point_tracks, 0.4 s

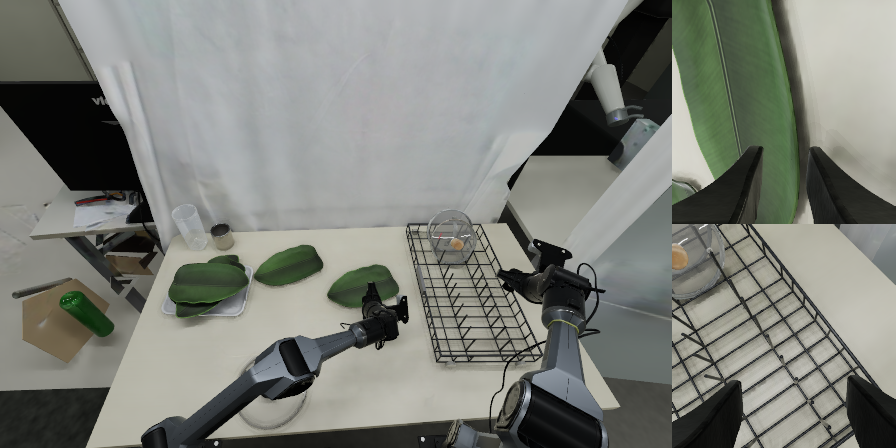R 466 160 754, 26 23 94, 86 39 -34, 62. L 105 257 973, -7 6 100, 4 100 -5, 26. Camera 913, 3 -70 -72
0: (543.8, 287.7, 0.641)
1: (508.3, 281.8, 0.768)
2: (543.7, 297.1, 0.740)
10: (376.5, 314.2, 0.853)
11: (369.3, 312.6, 0.972)
12: (368.7, 297.8, 0.974)

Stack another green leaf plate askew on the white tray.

0: (543.7, 287.7, 0.641)
1: (508.1, 281.8, 0.768)
2: (543.8, 297.2, 0.740)
10: (374.9, 315.0, 0.874)
11: (367.9, 313.5, 0.992)
12: (367.3, 299.0, 0.994)
